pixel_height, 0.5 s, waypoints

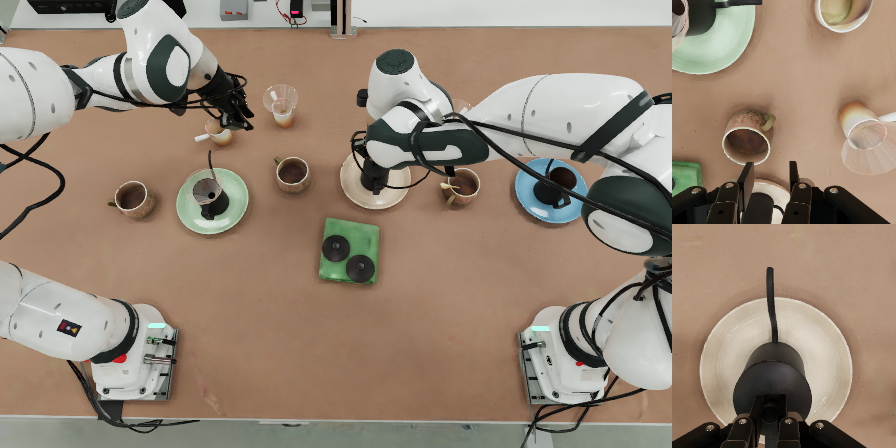R 100 925 520, 0 100 0, 100 0 1, 17. L -224 830 580, 34 94 0, 0 0 100, 34. Camera 1041, -1 94 35, 100 1 0

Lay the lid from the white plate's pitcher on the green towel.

R378163157500500500483 L248121211500500500500
